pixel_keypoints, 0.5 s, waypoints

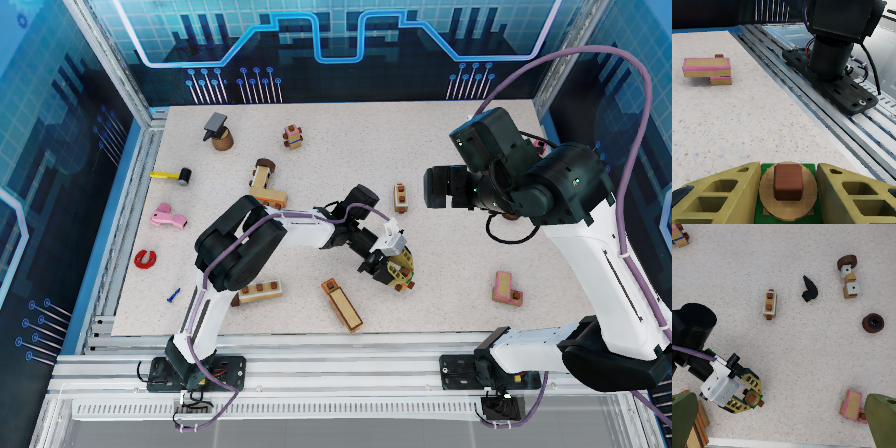R 211 -63 686, -2 -13 99, 100 -5 1, 93. L 150 107 919, 80 59 -4, -52 67 -53, 30. Camera 933, -2 -49 -87

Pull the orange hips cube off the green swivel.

R633473529576458523643461523 L514498477557554469562542475
